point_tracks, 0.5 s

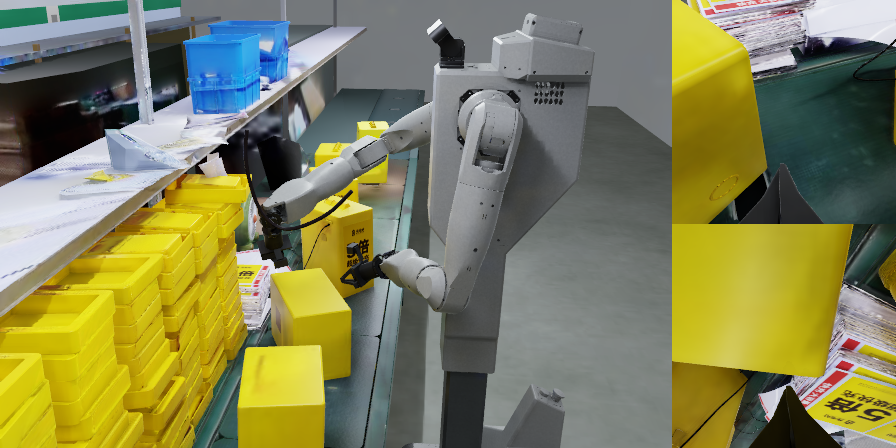R -189 132 2219, 7 76 65, -96 24 -17, 0. L 26 188 2297, -76 31 57, 49 -30 82, 0. Base. Camera 1153, 0 -94 -34
0: (273.0, 237.0, 2.141)
1: (280.9, 263.7, 2.220)
2: (274.9, 265.2, 2.217)
10: (371.9, 270.2, 2.229)
11: (345.1, 278.8, 2.305)
12: (342.3, 280.9, 2.289)
base: (0.000, 0.000, 0.000)

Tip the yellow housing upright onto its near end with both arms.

0: (266.4, 240.4, 2.145)
1: (274.7, 266.7, 2.225)
2: (268.7, 268.2, 2.222)
10: (368.9, 270.2, 2.227)
11: (341.9, 278.5, 2.303)
12: (339.1, 280.7, 2.286)
base: (0.000, 0.000, -0.002)
